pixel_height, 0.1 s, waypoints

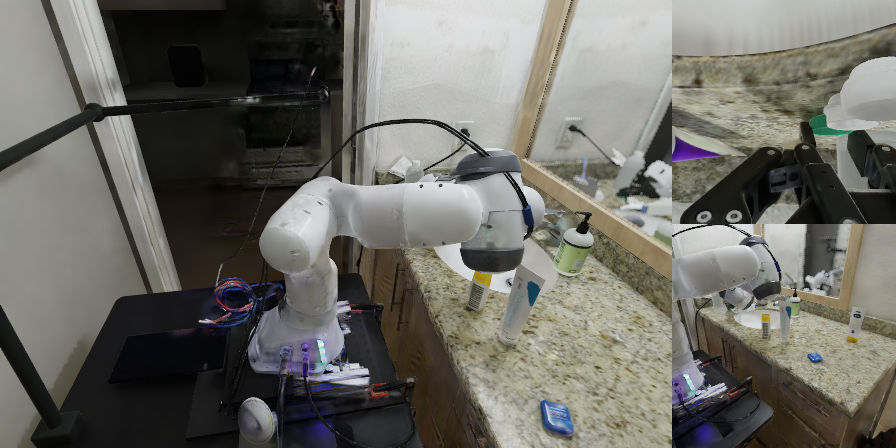R 353 608 1146, -14 58 80, -99 0 -17, 31. Camera 625, 0 52 86, 100 0 0

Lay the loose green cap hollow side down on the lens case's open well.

R434197050495505508469
